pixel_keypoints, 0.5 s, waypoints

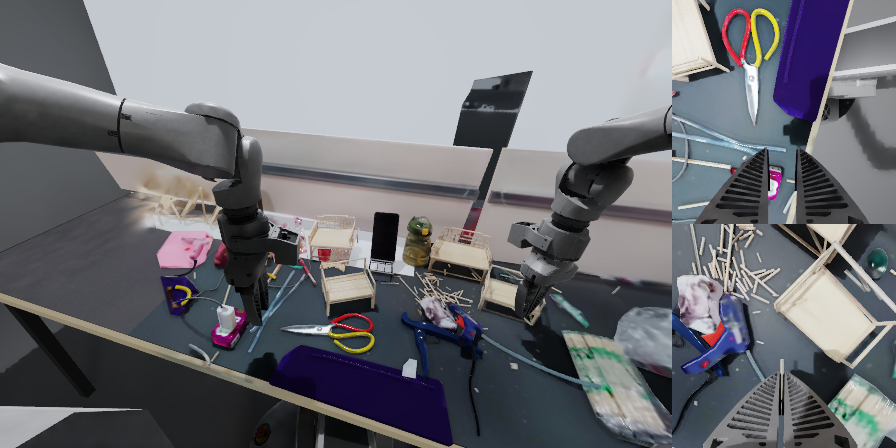R 446 209 647, -2 87 49, 96 -13 25, 3. L -163 191 584, -2 87 50, -6 50 -86, 35. Base. Camera 594, 1 -87 -50

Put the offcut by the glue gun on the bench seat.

R706566491684627493689624490 L417567500421649495429615505 B500500500
